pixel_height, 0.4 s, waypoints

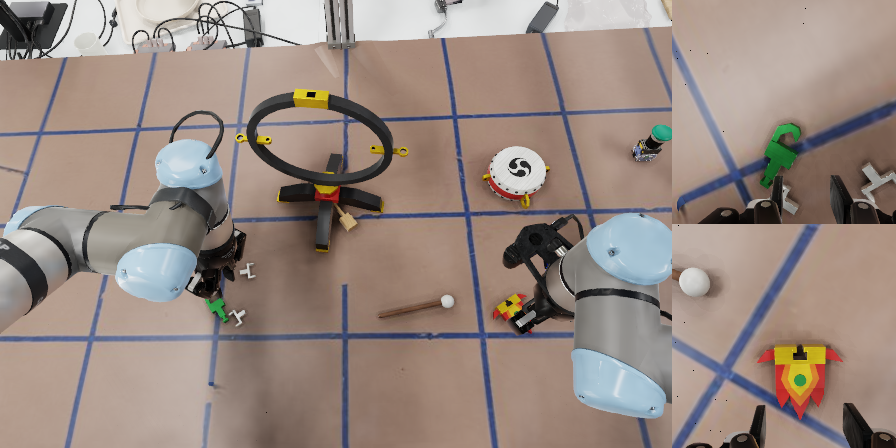R 278 739 151, -1 100 0, 85 0 53, 56. L -256 747 213, -15 96 -22, 45 26 85, 36. Camera 806, -6 92 40, 100 7 0

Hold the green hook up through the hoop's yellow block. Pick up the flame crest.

R531313067500500500499 L203297071509544462501
